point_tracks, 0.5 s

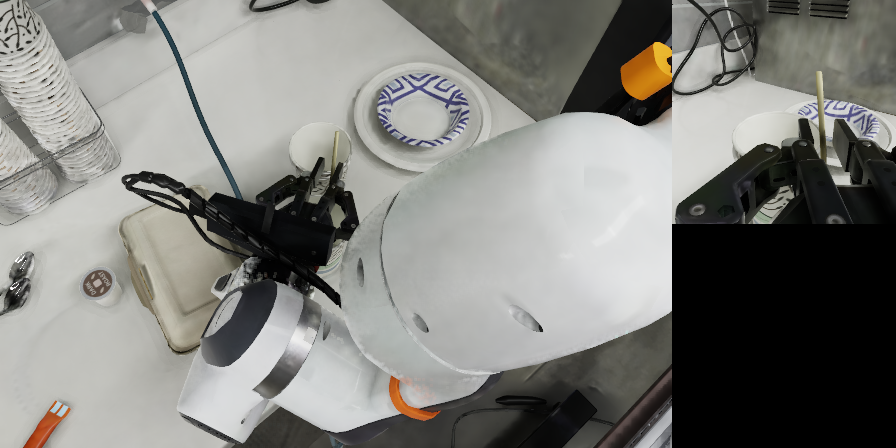R -10 -68 729, 32 -77 55, 95 28 -16, 23. Camera 777, -1 -46 -89
0: (295.2, 244.9, 0.663)
1: (312.8, 166.8, 0.733)
2: (344.3, 175.5, 0.726)

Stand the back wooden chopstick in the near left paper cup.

0: (333.1, 217.5, 0.605)
1: (348.8, 151.0, 0.694)
2: (386.9, 164.9, 0.687)
